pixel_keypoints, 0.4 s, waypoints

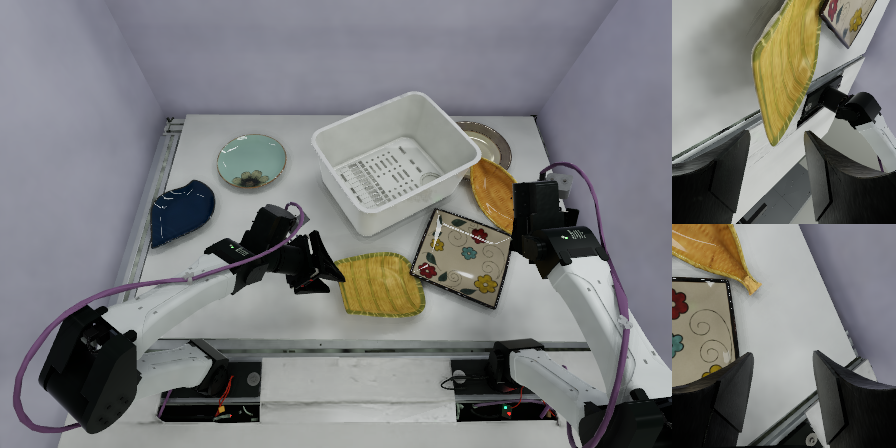R 428 38 772, 59 -13 80, 80 19 -56, 51. L -10 122 795, 72 19 67, 66 -49 -57, 48. Camera 863, 0 -50 -87

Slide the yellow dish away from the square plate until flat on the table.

R696544500686522502727534498 L466592555516591555498608547
